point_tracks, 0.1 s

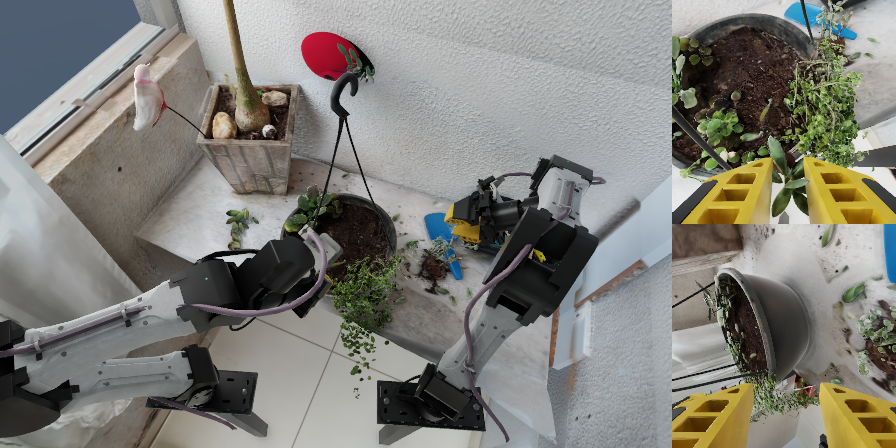R 250 0 828, -79 15 60, 56 57 60, 39. L -32 93 717, 50 -5 87, 70 62 -36, 18. Camera 861, 1 -54 -84
0: (514.9, 214.9, 0.756)
1: (449.0, 215.9, 0.811)
2: (459.9, 232.0, 0.846)
10: (277.5, 287.4, 0.613)
11: (325.7, 282.1, 0.710)
12: (311.6, 268.2, 0.724)

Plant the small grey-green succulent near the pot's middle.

0: (514.8, 215.0, 0.756)
1: (449.0, 216.0, 0.811)
2: (459.9, 232.2, 0.846)
10: (303.7, 291.2, 0.627)
11: (338.4, 275.5, 0.734)
12: (322.3, 265.8, 0.742)
